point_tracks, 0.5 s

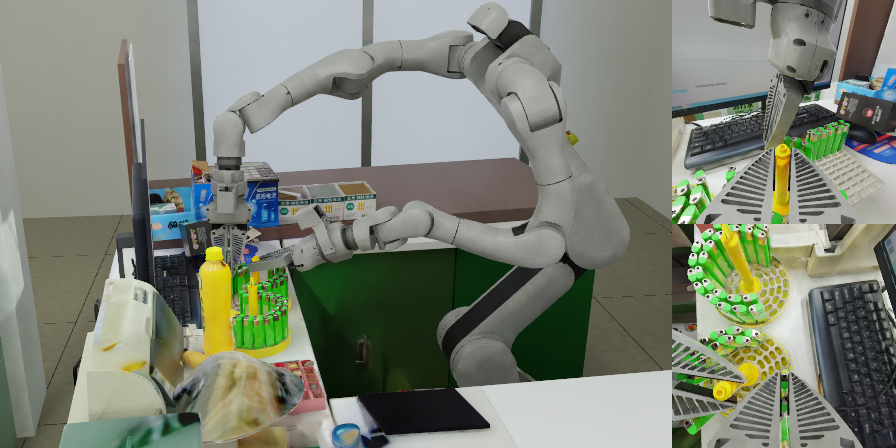R -250 111 1875, -2 99 12, -100 -2 -5, 9. L -187 95 1873, -89 26 37, 28 -33 90, 19. Camera 839, 0 -94 -34
0: (228.9, 220.5, 1.860)
1: (234.8, 271.7, 1.875)
2: (222.4, 271.5, 1.874)
10: (300.8, 251.8, 1.829)
11: (258.7, 261.5, 1.890)
12: (252.6, 267.7, 1.855)

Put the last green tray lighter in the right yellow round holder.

0: (227.4, 220.4, 1.859)
1: (236.5, 271.6, 1.876)
2: (217.7, 271.4, 1.873)
10: (300.8, 251.9, 1.829)
11: (258.3, 262.0, 1.888)
12: (253.0, 267.3, 1.858)
